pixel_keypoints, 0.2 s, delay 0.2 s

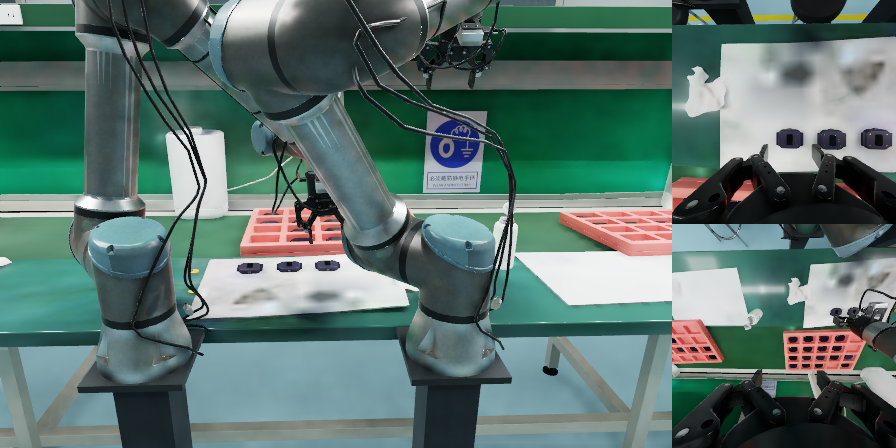R 246 -298 1074, 1 68 74, -100 2 -1, 87. L -21 38 1192, 6 94 33, -100 9 -5, 72. Camera 503, 0 -95 -33

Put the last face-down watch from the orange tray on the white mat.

R622217500638295500587297500 L488412482472489482511484482
